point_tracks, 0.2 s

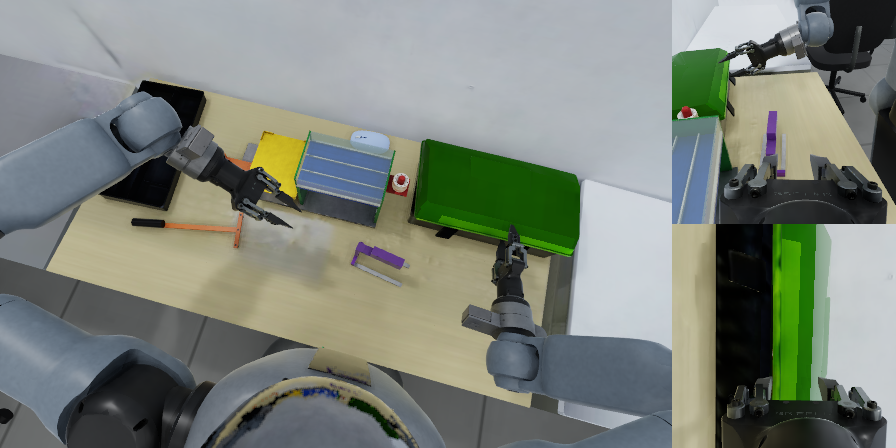R 385 27 865, 23 -76 61, 8 -61 -79, 50. L -85 -13 756, 75 50 44, -42 86 -27, 36. Camera 948, 0 -31 -95
0: (509.3, 280.9, 0.792)
1: (500.5, 244.7, 0.893)
2: (514.0, 226.3, 0.837)
10: (240.6, 183.9, 0.703)
11: (286.1, 229.7, 0.748)
12: (299.0, 205.3, 0.763)

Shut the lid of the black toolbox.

0: (506.4, 284.4, 0.799)
1: (498.0, 247.9, 0.900)
2: (511.1, 230.2, 0.845)
10: (240.6, 184.0, 0.703)
11: (286.2, 229.7, 0.748)
12: (299.0, 205.4, 0.763)
